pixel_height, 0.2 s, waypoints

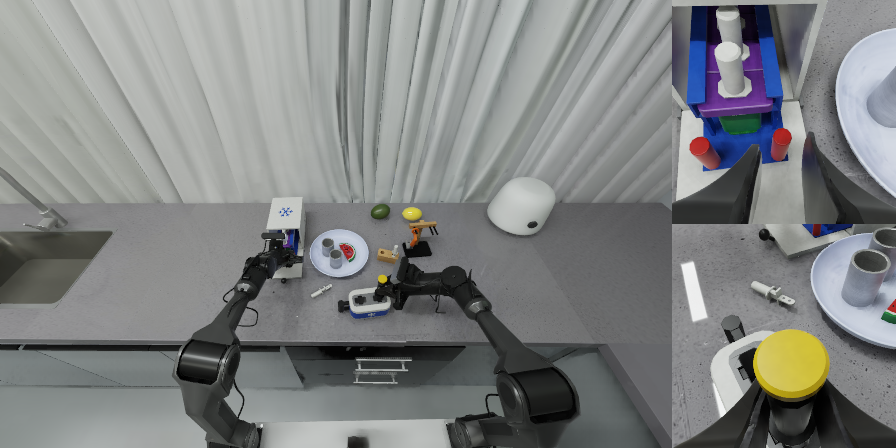R 120 695 396, -75 59 29, 37 1 93, 22. L -180 728 543, 13 69 71, 99 -3 -15, 23. Camera 822, -2 73 68, 100 2 0

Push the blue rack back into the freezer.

R382287127499499499478 L290256080502499503500
